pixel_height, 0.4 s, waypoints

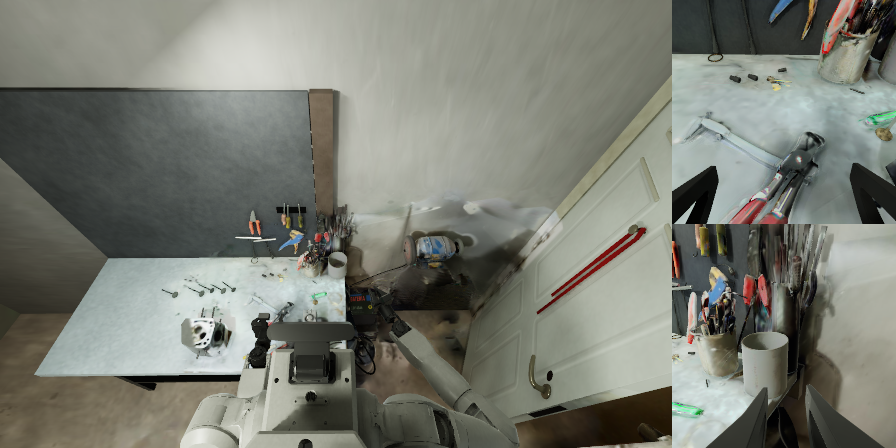R 174 1158 617, -48 -6 88, 88 -1 48, 25. L -284 1205 507, 2 37 93, 100 -2 -2, 89. Camera 1344, 0 75 66, 100 -1 0

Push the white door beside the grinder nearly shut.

R386291211502531502494
